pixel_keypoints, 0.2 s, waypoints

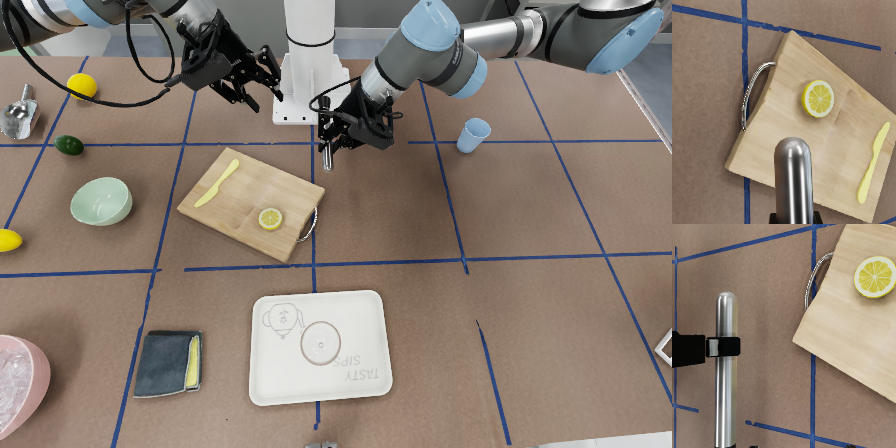R -146 -262 600, 42 36 83, -91 21 36, 60. L -20 -174 639, -53 38 75, -84 -18 -50, 25. Camera 703, 5 -42 -91

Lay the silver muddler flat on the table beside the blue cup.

R351223443409300473379314454 L558313526526371547533374523
